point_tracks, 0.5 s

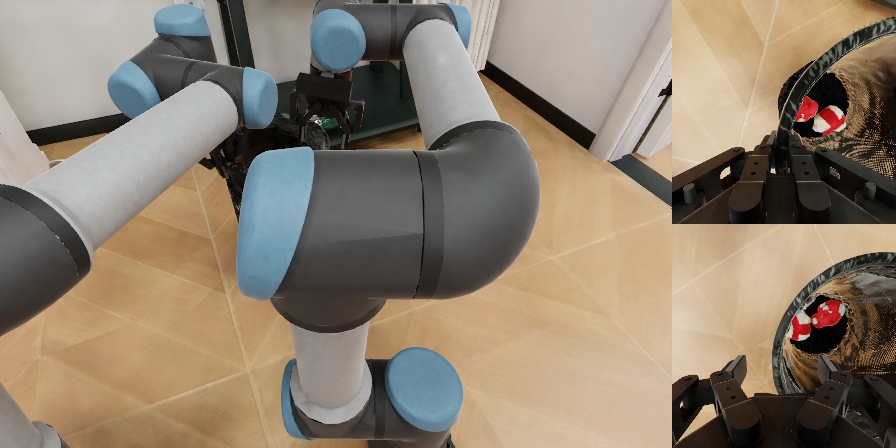R -25 -170 861, -11 71 70, -98 -19 4, 72. L -218 -111 857, 5 67 74, 77 -50 40, 9. Camera 852, 0 -70 -71
0: (329.6, 82.8, 0.778)
1: (346.1, 143.1, 0.860)
2: (301.3, 134.8, 0.863)
10: (210.6, 117.0, 0.768)
11: (232.8, 165.1, 0.863)
12: (220.2, 171.6, 0.851)

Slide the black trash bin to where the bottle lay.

0: (328.9, 106.1, 0.810)
1: (341.5, 161.4, 0.893)
2: (305.0, 154.6, 0.896)
10: (210.5, 117.0, 0.768)
11: (230.8, 166.2, 0.861)
12: (222.1, 170.7, 0.853)
